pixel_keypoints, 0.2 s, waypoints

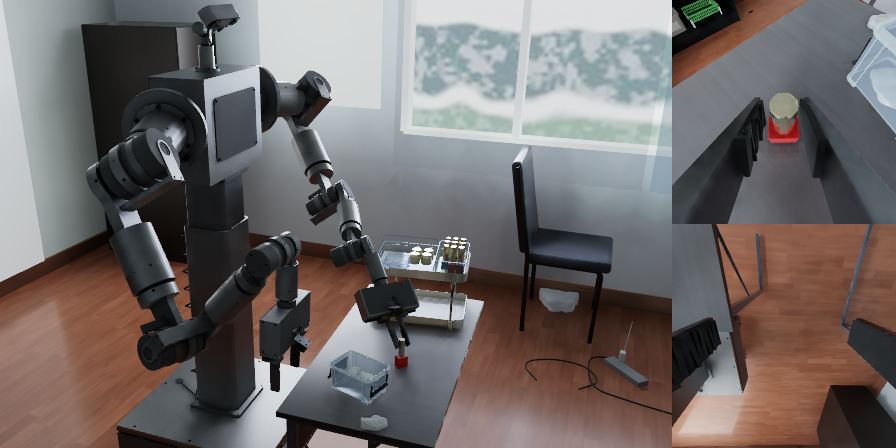R -110 325 1448, -4 94 33, -35 30 -89, 96. L 180 325 1824, 30 88 -36, -91 14 -40, 25. Camera 1004, 0 -94 -34

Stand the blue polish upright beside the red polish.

L550612501558675502570671501
